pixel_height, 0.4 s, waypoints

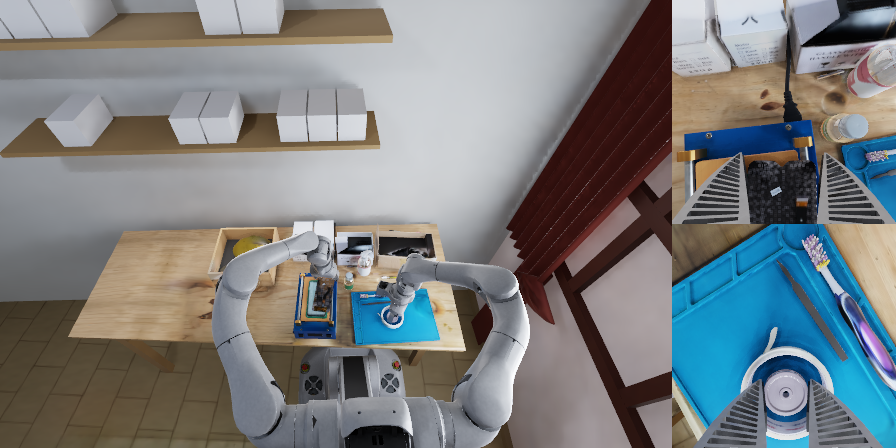R 226 1275 564, -5 100 2, 48 0 88, 45. L -53 1172 689, 4 97 24, 99 -1 -14, 79. Camera 1306, -1 76 64, 100 1 0

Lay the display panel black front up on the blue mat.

R392315030500500500490 L326278132500500500493
